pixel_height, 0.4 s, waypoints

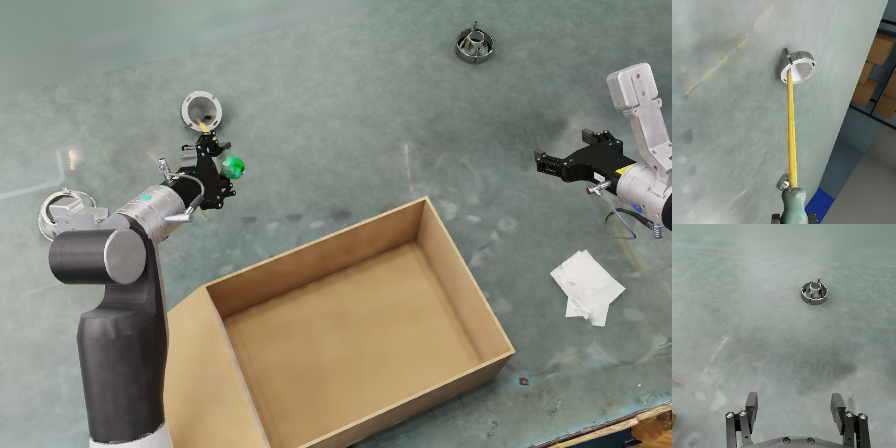R 314 798 509, -33 58 74, 91 0 41, 69. L -150 788 483, 38 51 77, -24 -75 61, 26. Camera 967, 0 90 44, 100 0 0

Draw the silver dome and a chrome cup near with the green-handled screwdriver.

L224201179497489503474
